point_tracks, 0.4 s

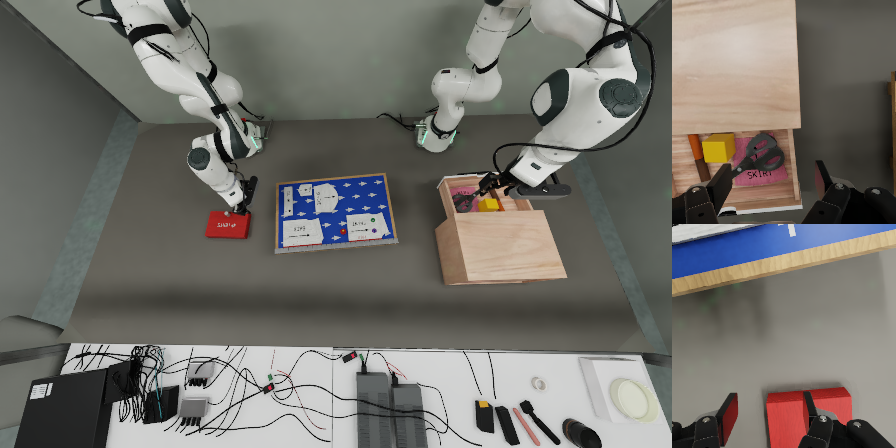R -383 -79 998, 7 33 94, -13 94 -32, 58. L 497 -98 711, 4 34 94, -100 1 4, 72. Camera 1054, -4 -33 -94
0: (236.5, 193.8, 0.885)
1: (251.7, 198.2, 1.011)
2: (247.3, 214.3, 0.986)
10: (521.5, 171.8, 0.598)
11: (478.6, 193.1, 0.713)
12: (508.7, 192.8, 0.709)

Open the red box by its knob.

0: (220.3, 191.1, 0.893)
1: (241.3, 199.3, 1.014)
2: (227.1, 210.9, 0.994)
10: (521.5, 171.8, 0.598)
11: (478.6, 193.1, 0.713)
12: (508.7, 192.7, 0.709)
